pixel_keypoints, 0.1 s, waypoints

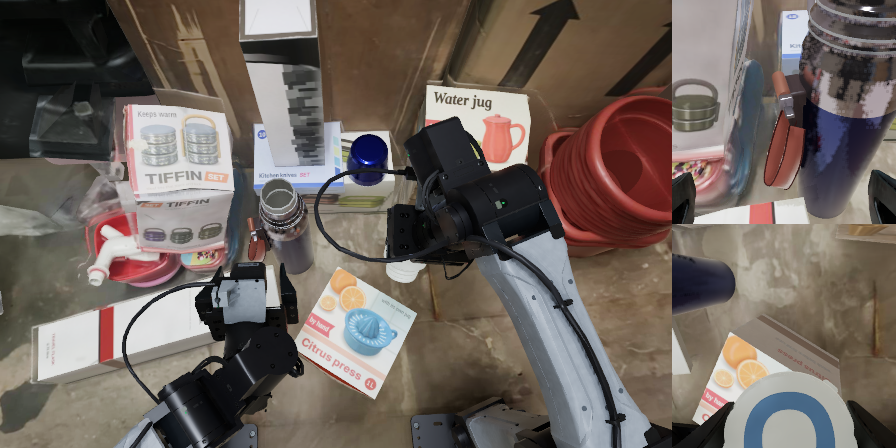R 100 28 639, -20 19 96, 98 8 19, 53. L -124 73 677, -7 -74 67, 100 -5 6, 87. Camera 870, 0 -35 -94

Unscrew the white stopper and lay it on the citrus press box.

R596539558546565548583584533 L411684485455568484379574489
